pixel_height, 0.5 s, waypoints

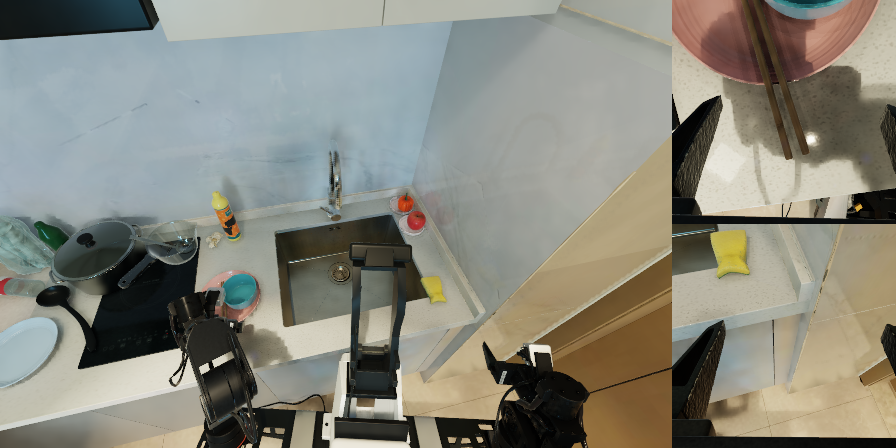R 409 724 220, 8 42 91, 100 -3 -7, 93. L -318 789 308, -5 85 53, 100 6 0, 93. Camera 883, 0 76 65, 100 1 0

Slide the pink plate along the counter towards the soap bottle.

L219326076493496494500
